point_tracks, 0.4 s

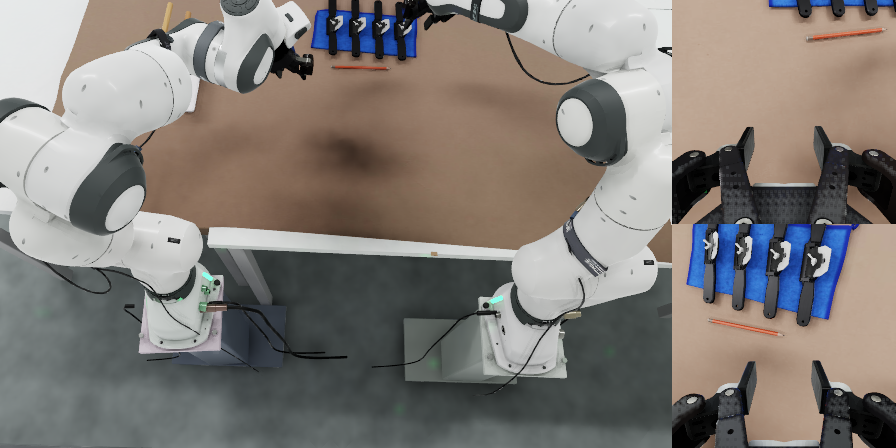R 199 -490 1214, -28 19 94, 96 -3 29, 50. L -105 -355 1174, 17 8 98, 97 14 -18, 57. Camera 1114, 1 -37 -93
0: (440.9, -6.5, 1.101)
1: (404.2, 22.8, 1.203)
2: (430.1, 25.4, 1.224)
10: (277.6, 53.1, 1.056)
11: (307.6, 75.6, 1.167)
12: (276.5, 73.0, 1.181)

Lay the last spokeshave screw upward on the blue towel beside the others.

done
